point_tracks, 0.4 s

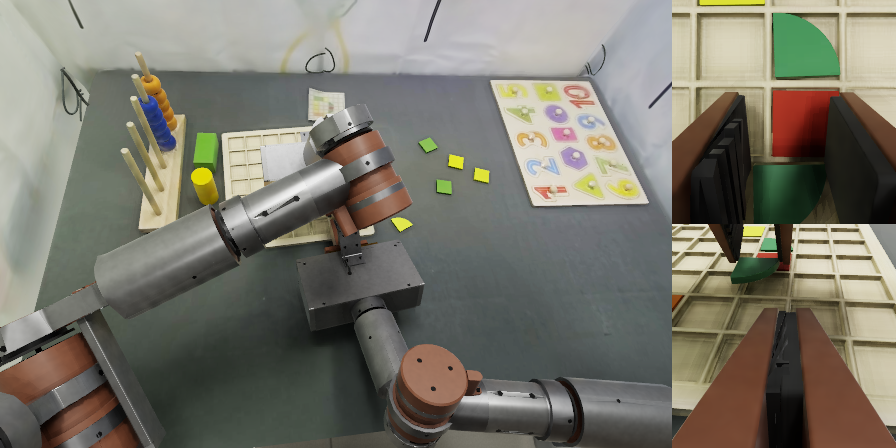R 1 10 601, -26 -64 73, 97 -18 19, 0. L -41 -75 641, -16 4 99, 98 -11 17, 24. Camera 564, 9 -46 -88
0: (361.8, 292.9, 0.514)
1: (330.1, 232.3, 0.599)
2: (343.2, 229.8, 0.603)
10: (318.9, 162.1, 0.522)
11: (323.6, 174.9, 0.644)
12: (295.6, 177.6, 0.637)

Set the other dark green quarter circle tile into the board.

0: (362.3, 293.0, 0.515)
1: (330.8, 233.2, 0.601)
2: (343.9, 230.7, 0.605)
10: (321.8, 163.7, 0.524)
11: (324.4, 176.3, 0.646)
12: (299.4, 178.7, 0.639)
